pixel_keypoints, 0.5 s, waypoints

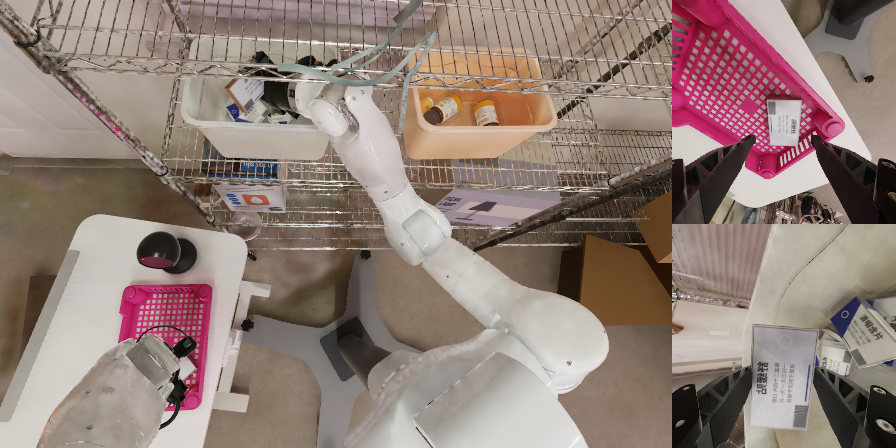R -183 -302 642, -75 -39 54, 37 44 82, 62. L -384 339 670, -30 43 85, 69 71 -12, 74. Camera 876, 8 -29 -95

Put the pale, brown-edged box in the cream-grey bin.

R440305540407302601419326534 L319724500343746500318702499
